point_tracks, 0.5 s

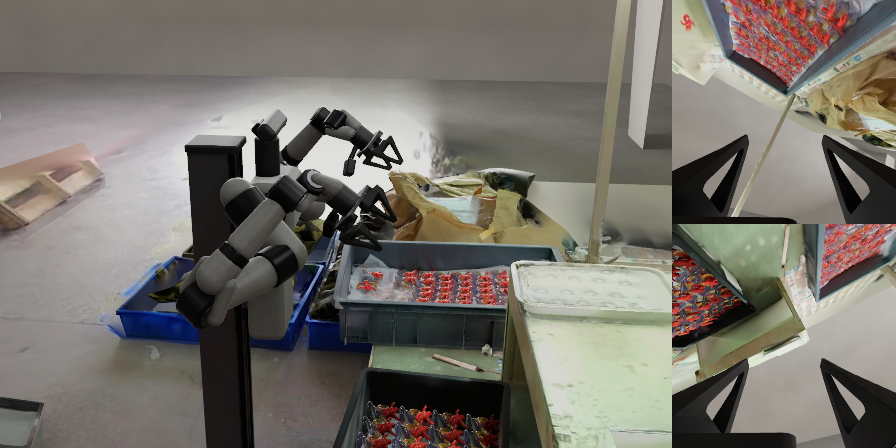R 102 17 1681, 78 61 15, 38 -65 65, 89. L 155 -164 2158, 78 61 15, -26 10 96, 89. Base. Camera 963, 0 -94 -34
0: (340.0, 197.3, 1.663)
1: (375.3, 249.5, 1.645)
2: (393.0, 215.5, 1.716)
10: (358.8, 135.8, 2.141)
11: (386.8, 166.8, 2.211)
12: (400.0, 159.9, 2.106)
base: (0.000, 0.000, 0.000)

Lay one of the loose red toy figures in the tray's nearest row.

base: (0.023, 0.007, 0.000)
